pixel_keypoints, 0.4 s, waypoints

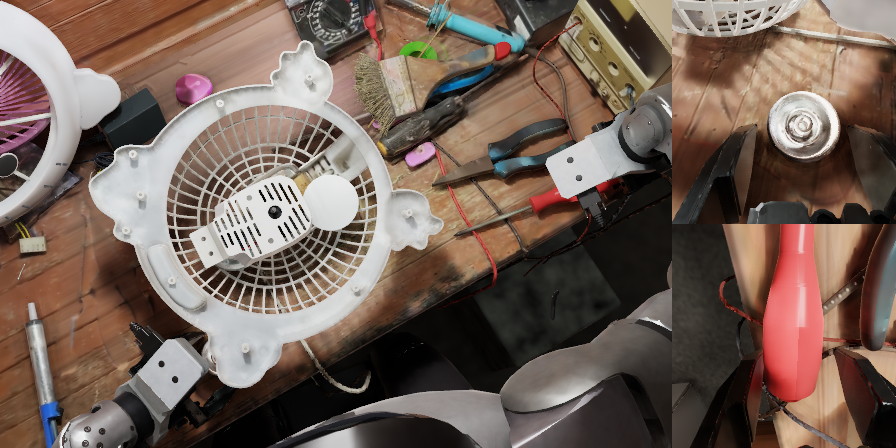R 297 -57 794, -1 23 97, -39 -90 21, 44. L -129 145 754, 56 -32 77, 67 72 -19, 58. Camera 778, 0 -25 -97

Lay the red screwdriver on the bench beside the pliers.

R812365491777461492752385492 L295789501407745500358657501
